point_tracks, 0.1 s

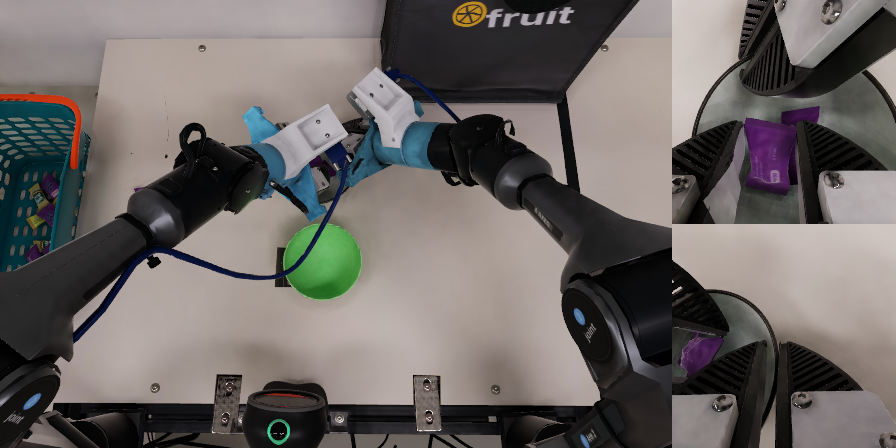R 4 -131 708, -65 -20 74, 63 -68 37, 7. L -37 -97 698, 33 -21 92, 54 84 -1, 33. Camera 847, -1 -27 -96
0: (398.1, 142.4, 0.620)
1: (332.9, 142.6, 0.703)
2: (344.2, 131.5, 0.713)
10: (274.6, 166.2, 0.588)
11: (320.5, 173.7, 0.698)
12: (301.2, 143.8, 0.699)

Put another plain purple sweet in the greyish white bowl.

0: (398.1, 142.4, 0.620)
1: (334.4, 141.1, 0.704)
2: (342.8, 133.0, 0.712)
10: (273.7, 165.9, 0.588)
11: (321.8, 177.9, 0.699)
12: (297.1, 139.4, 0.699)
